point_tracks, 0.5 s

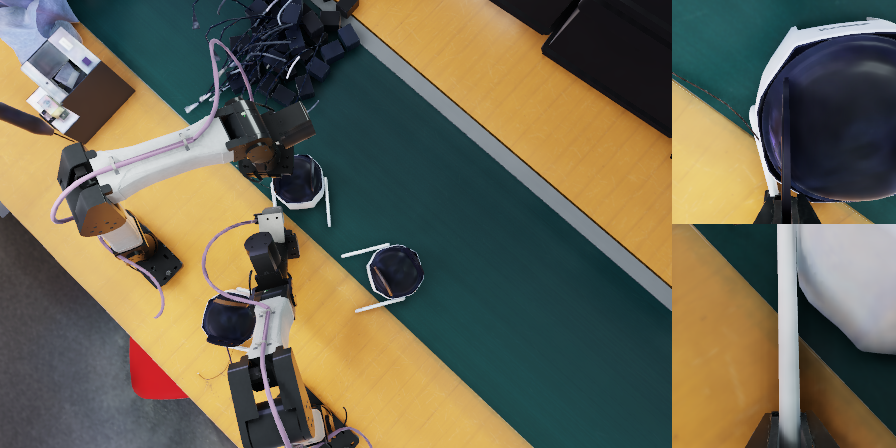R -142 4 972, -7 -62 78, 99 -12 -1, 7. L -132 -119 862, 2 11 99, 100 2 -2, 3. Camera 983, -2 -12 -99
0: (274.4, 260.2, 0.878)
1: (271.4, 226.5, 0.973)
2: (282.6, 225.2, 0.972)
10: (262.7, 152.2, 0.743)
11: (279.3, 168.2, 0.862)
12: (268.7, 168.0, 0.862)

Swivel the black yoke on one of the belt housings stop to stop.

0: (274.4, 260.2, 0.878)
1: (271.9, 226.6, 0.973)
2: (282.2, 225.3, 0.973)
10: (270.5, 141.9, 0.756)
11: (282.8, 162.9, 0.875)
12: (277.2, 155.9, 0.877)
